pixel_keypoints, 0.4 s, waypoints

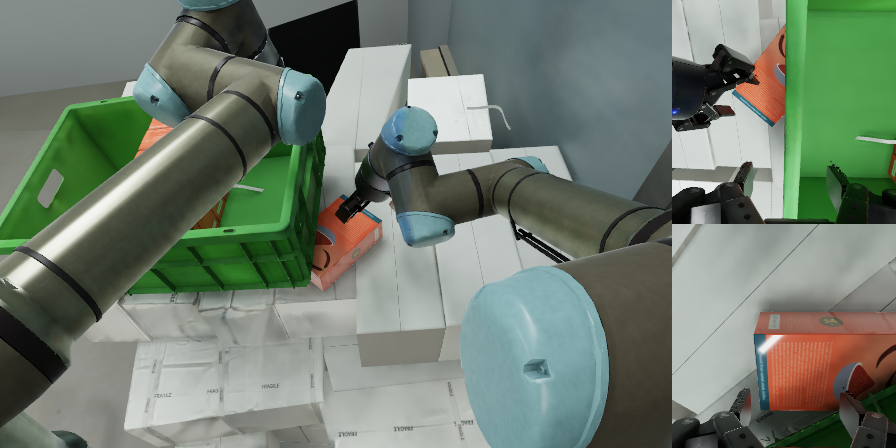R 45 -37 956, -21 31 93, -70 61 -37, 74. L -77 -167 821, 23 36 90, -97 7 22, 63. Camera 874, -10 -59 -80

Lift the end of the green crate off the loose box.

R538439501536455499507493502 L440320554442382545482375548
